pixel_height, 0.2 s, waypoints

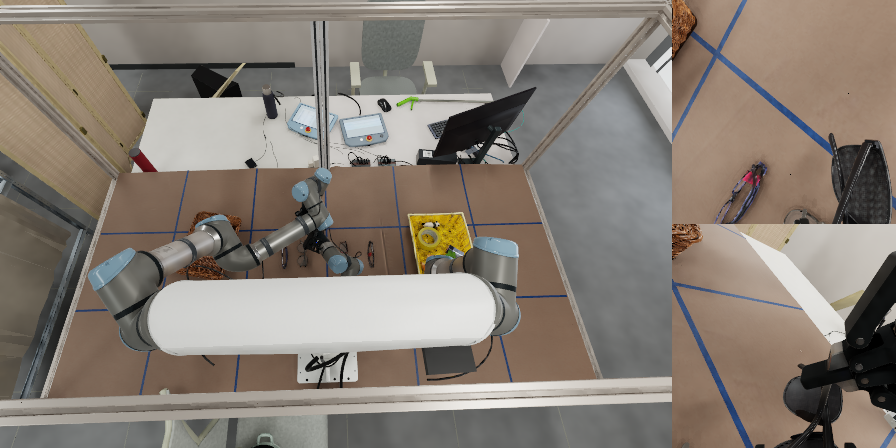R -113 1480 712, -44 44 78, 50 -61 62, 58. L -159 1449 738, -37 89 -27, 70 46 55, 0. Camera 1585, 1 89 45, 100 -1 0

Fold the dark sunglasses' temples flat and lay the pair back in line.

R311229105500500500460 L304222127501500499499
